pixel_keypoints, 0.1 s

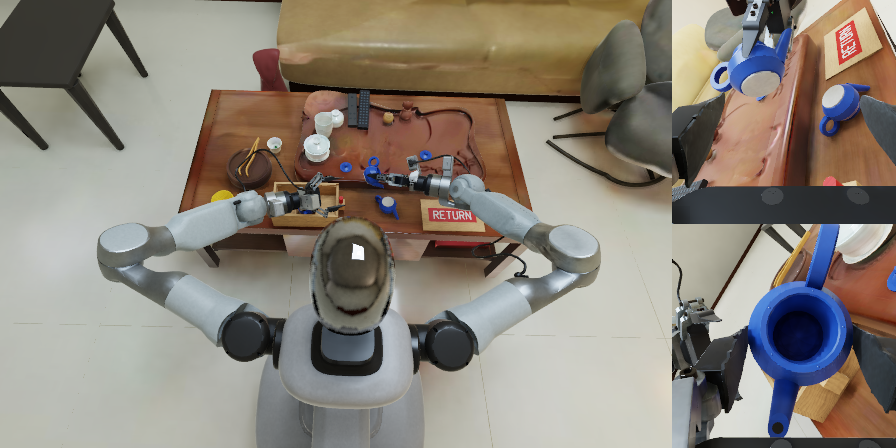R 120 -157 1208, -92 -19 34, 36 -10 93, 62. L 23 -103 1178, 93 -20 30, 12 96 27, 84. Camera 1176, 1 -47 -88

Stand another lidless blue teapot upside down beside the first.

R568448493530434490534437483 L470465499509477497503425489
